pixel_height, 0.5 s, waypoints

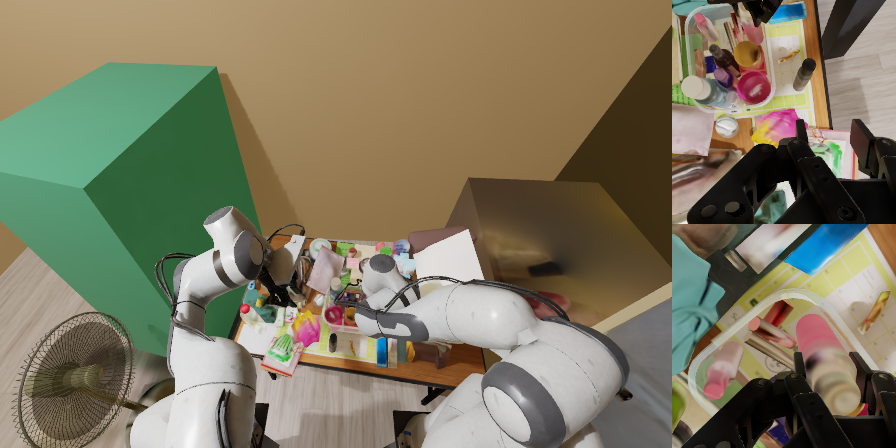R 135 988 437, 0 100 1, -71 0 -70, 38. L -103 771 392, 42 90 -11, -25 0 -97, 39. Camera 1123, 1 75 66, 100 -2 0

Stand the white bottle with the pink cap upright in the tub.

R367317108500503499463 L295298352500500500501
